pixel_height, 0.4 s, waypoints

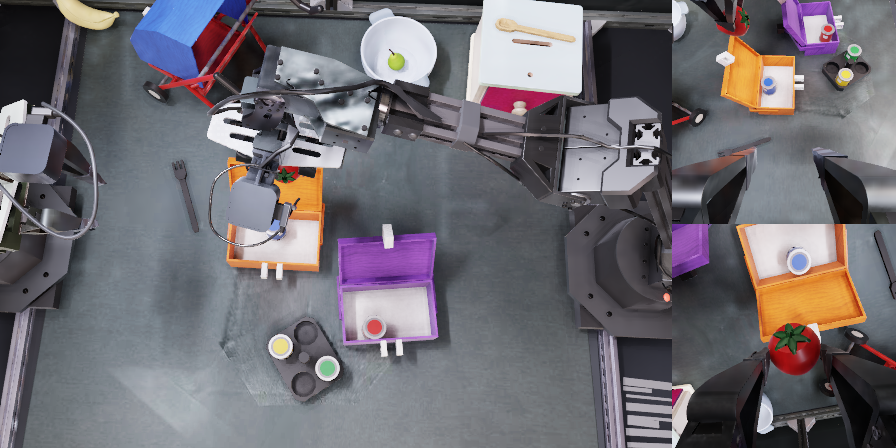R -58 736 277, -1 100 -2, -97 0 23, 39. L -270 676 209, 62 79 -1, -2 1 -100, 42. Camera 939, 1 97 26, 100 -1 0

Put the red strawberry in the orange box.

R256229098499480498489 L091201263500500500501
